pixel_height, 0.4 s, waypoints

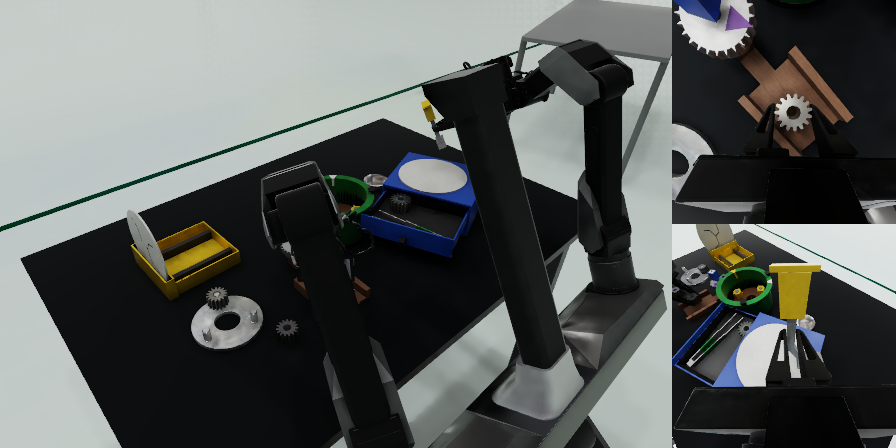R 245 481 1064, -91 42 5, 6 0 100, 10. L -19 654 711, 3 84 54, 100 -1 -5, 42. Camera 694, 0 59 81, 100 0 0

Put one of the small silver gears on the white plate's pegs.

R437127213500500500490 L256283097505500501458
